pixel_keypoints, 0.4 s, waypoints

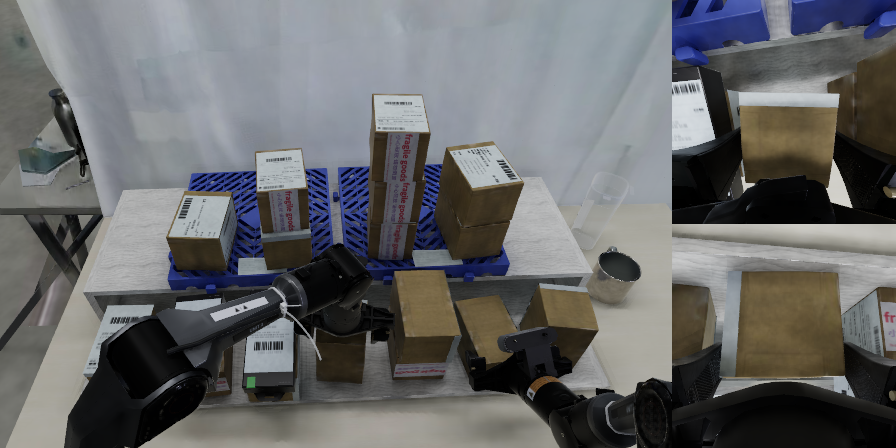R 281 222 831, -14 -16 98, -99 12 -12, 99. L 10 183 818, 0 54 84, 100 7 -5, 98. Camera 828, 0 -71 -71

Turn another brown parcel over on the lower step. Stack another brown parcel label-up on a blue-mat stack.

R701743500696685500629701500 L505622522542671516470663517
